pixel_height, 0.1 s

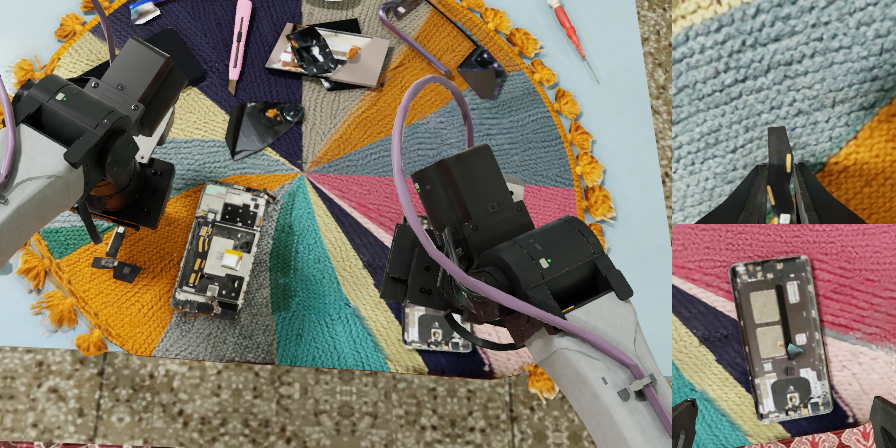R 218 761 285, 8 93 35, 98 -1 -19, 89. L -101 841 380, 5 98 20, 97 0 -24, 13. Camera 861, 13 91 40, 99 -14 0

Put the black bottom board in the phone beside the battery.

R454278099500500500501 L124197036497500502487
